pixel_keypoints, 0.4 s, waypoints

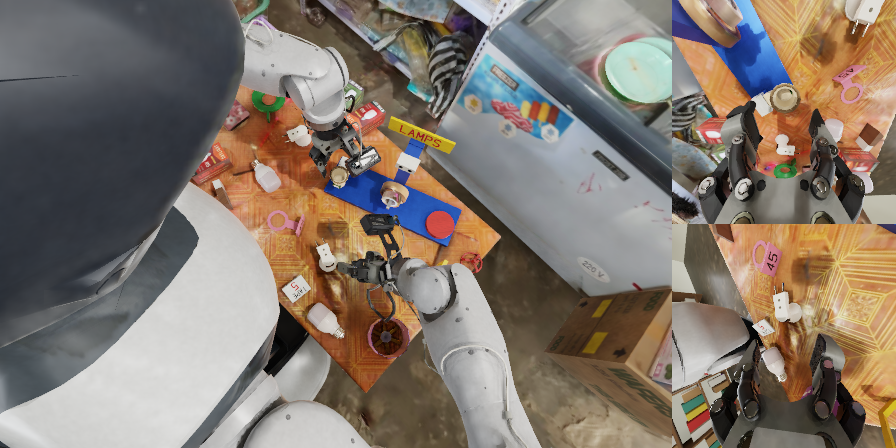R 40 92 824, -60 -8 79, 80 -5 60, 73. L 0 -140 853, 15 48 86, -81 56 -17, 66. Camera 925, 1 -28 -96

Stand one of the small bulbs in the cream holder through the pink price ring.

R538581491488593501522571498 L485376463476442471505404479
